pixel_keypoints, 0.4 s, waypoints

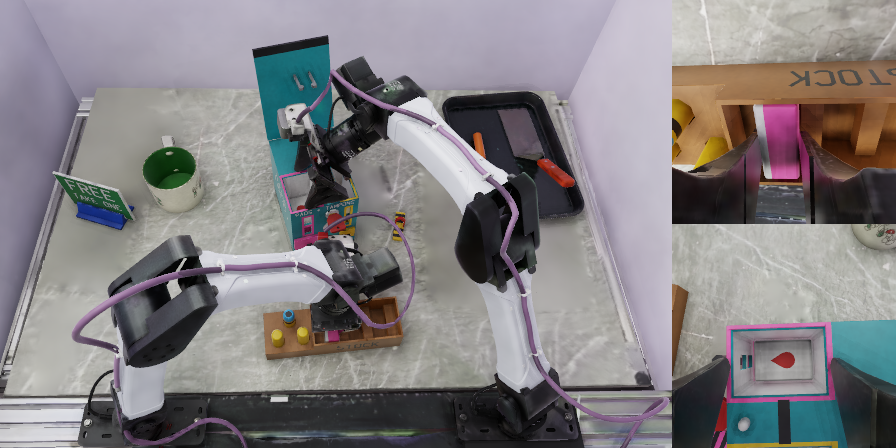R -56 -69 953, -80 47 37, -27 -83 48, 78. L -10 178 971, -6 25 97, 99 -9 9, 25. Camera 975, 3 -50 -87

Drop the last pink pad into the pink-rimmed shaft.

R555370461503465463493394482 L499635486500645487489647489
